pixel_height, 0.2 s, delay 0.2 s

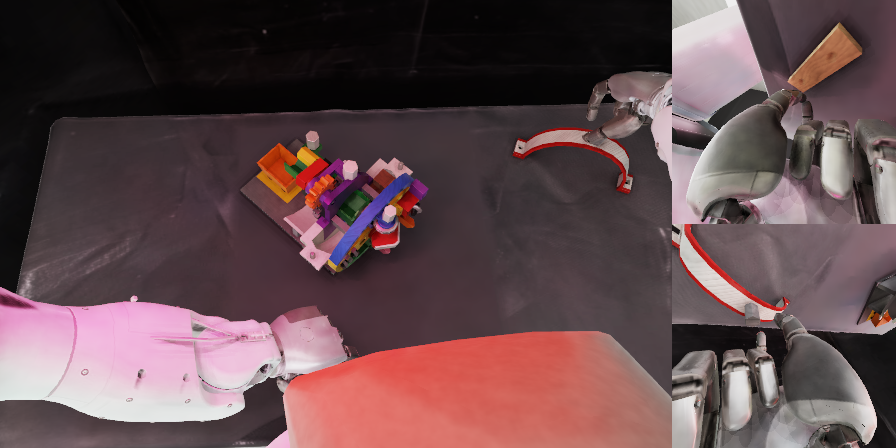R 426 676 441, -10 99 4, -37 0 -93, 30, tips -48 -75 199, -45 -114 199, -25 -78 97, -5 -81 91, 14 -87 81. L -1 754 54, 23 96 -19, 66 -1 75, 8, tips -41 86 191, -42 102 192, -27 76 99, -5 79 94, 13 84 84. Camera 803, 0 93 37, 100 0 0

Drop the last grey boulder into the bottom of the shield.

R591127127500500500499t500500500i500500500m500500500 L316318128515481504492t500500500m500500500
